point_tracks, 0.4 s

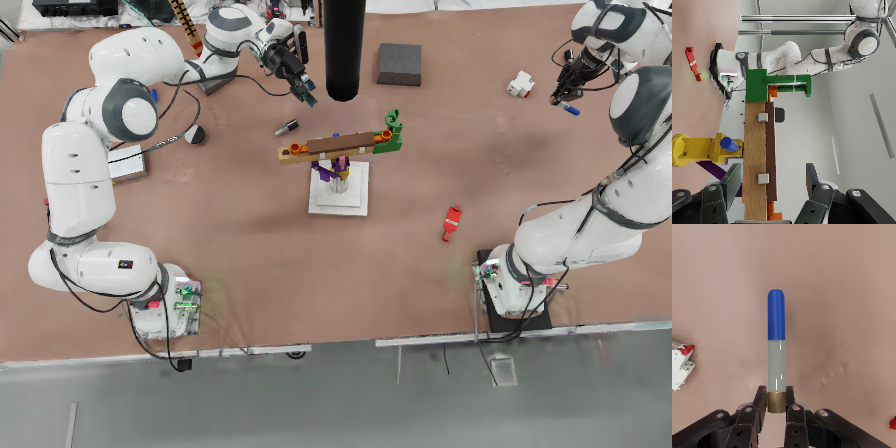R 664 -379 1134, -16 41 90, -9 90 -43, 18. L -63 -338 984, 64 73 -24, 0 -30 -95, 60. Camera 1164, 0 -29 -96
0: (585.4, 67.4, 1.026)
1: (554.4, 94.0, 1.142)
2: (556.4, 103.4, 1.126)
10: (284.6, 66.3, 1.012)
11: (311.2, 85.3, 0.946)
12: (313.1, 104.5, 1.022)

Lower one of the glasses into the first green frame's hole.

0: (572.3, 60.6, 0.958)
1: (533.4, 92.1, 1.060)
2: (535.4, 97.2, 1.051)
10: (284.6, 66.2, 1.012)
11: (311.2, 85.2, 0.946)
12: (313.2, 104.4, 1.022)
